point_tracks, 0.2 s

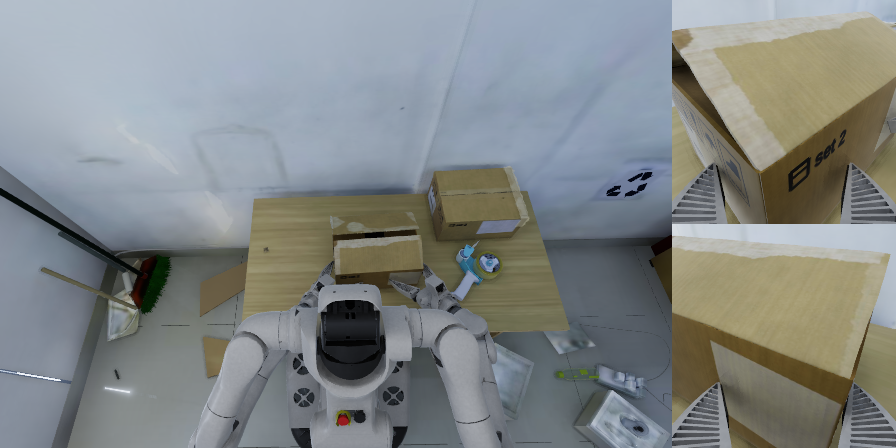R 255 177 1343, -45 -41 79, 84 -49 23, 120. L 37 183 1350, 54 -37 75, 79 54 -30, 120. Camera 1373, -2 -48 -87
0: (427.8, 291.1, 1.248)
1: (390.7, 282.9, 1.327)
2: (421.5, 262.8, 1.359)
10: (327.7, 290.8, 1.259)
11: (361.7, 285.3, 1.328)
12: (331.1, 263.2, 1.371)

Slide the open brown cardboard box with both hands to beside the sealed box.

0: (434.9, 294.4, 1.237)
1: (397.1, 285.3, 1.315)
2: (427.9, 265.5, 1.347)
10: (337.3, 292.0, 1.249)
11: (371.8, 286.7, 1.314)
12: (341.4, 263.8, 1.359)
